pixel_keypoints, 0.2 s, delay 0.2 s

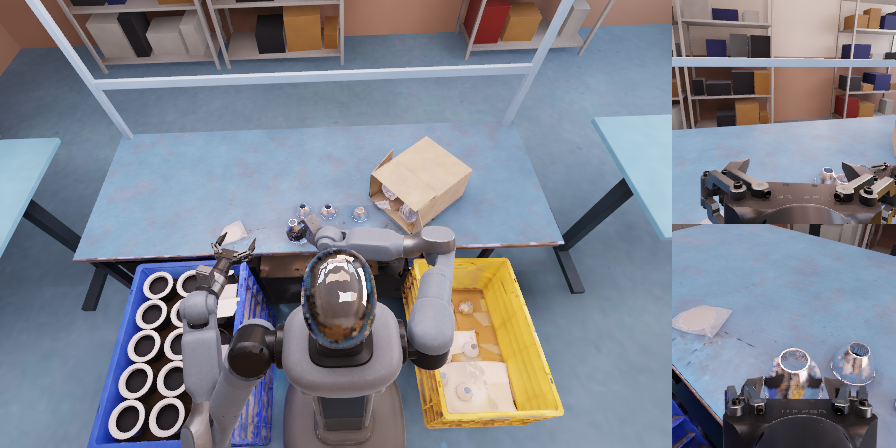R -171 13 1437, -50 -14 85, 74 -58 34, 71. L -327 38 1218, 24 -69 69, 97 19 -14, 103. Camera 1298, -2 -53 -85

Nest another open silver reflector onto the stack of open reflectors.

R477524521457524521471507518
